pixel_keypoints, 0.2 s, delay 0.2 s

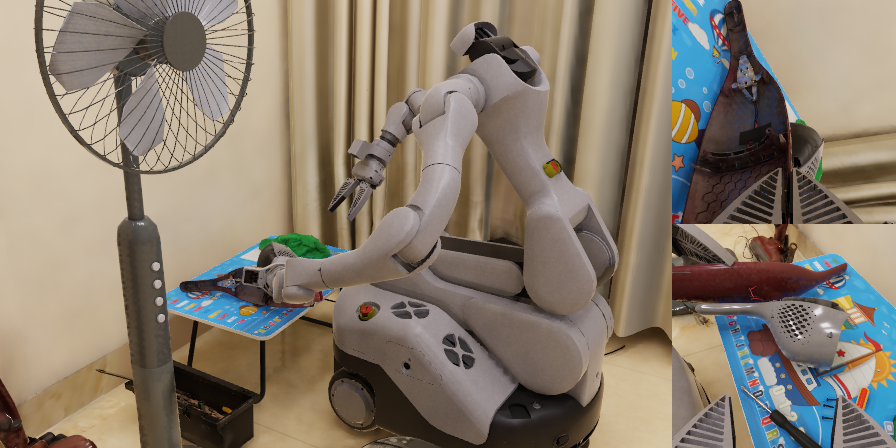R 17 -36 2073, -54 83 -11, -59 -28 76, 79. L -164 124 1849, -21 -4 98, 13 -99 -1, 5. Camera 875, 0 -94 -34

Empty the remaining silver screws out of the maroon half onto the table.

R528431500517489498495475502 L442583500436567500435576500
